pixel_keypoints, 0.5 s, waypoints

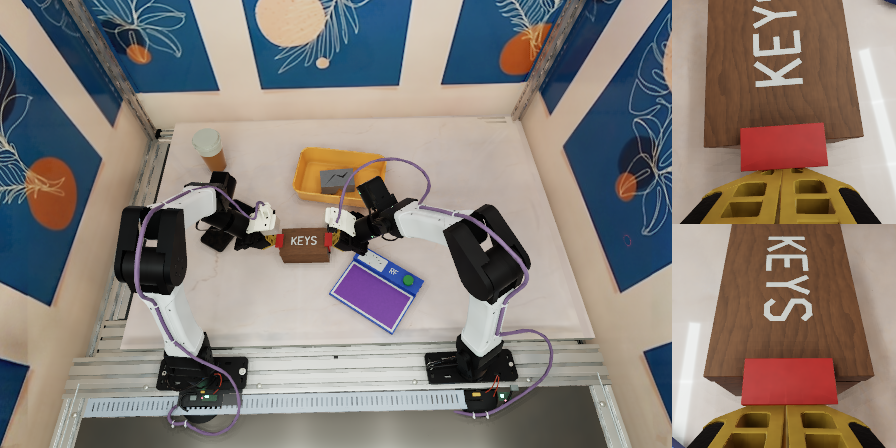R 0 46 1017, -71 33 62, 6 -86 51, 0. L -165 45 1030, 71 40 58, -7 86 -51, 0. Camera 961, -2 -51 -86

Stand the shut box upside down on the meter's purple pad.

R559485438513508421516495435 L412474435444528443446489473
